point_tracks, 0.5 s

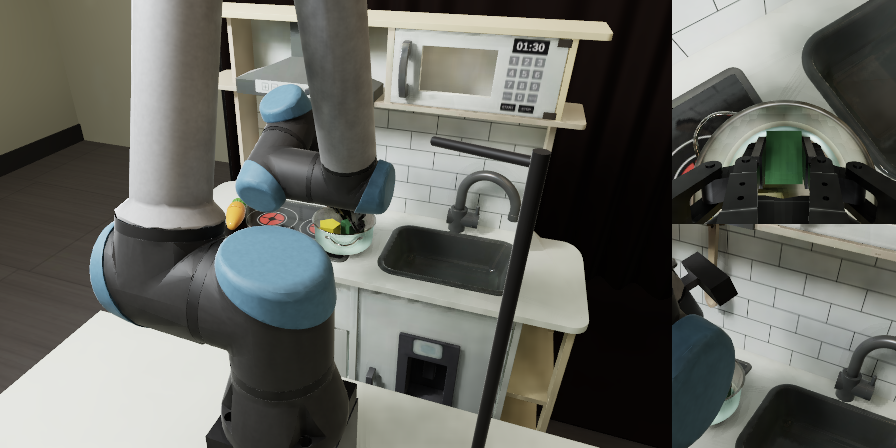R 31 -8 982, 38 61 69, 60 41 -69, 25. Camera 520, 1 -87 -49
0: (327.2, 177.7, 0.899)
1: (345.0, 215.4, 0.997)
2: (359.4, 224.8, 0.966)

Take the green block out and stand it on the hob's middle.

0: (318.5, 150.6, 0.879)
1: (342.0, 193.1, 0.970)
2: (348.7, 197.0, 0.956)
